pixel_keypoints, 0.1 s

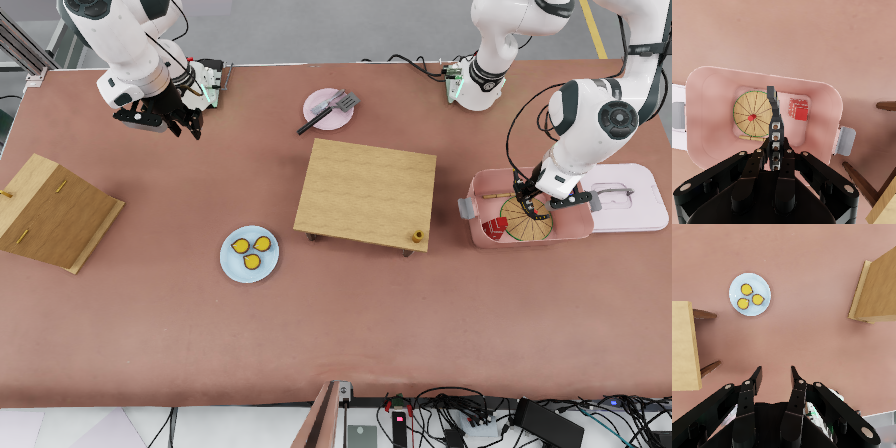R -372 -228 845, 2 34 94, -98 -16 8, 49. L 520 -76 929, 5 32 95, -98 20 -1, 24. Camera 1046, -2 -34 -94

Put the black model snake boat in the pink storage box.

R329315500364367500341361500 L703439550677468543683466544
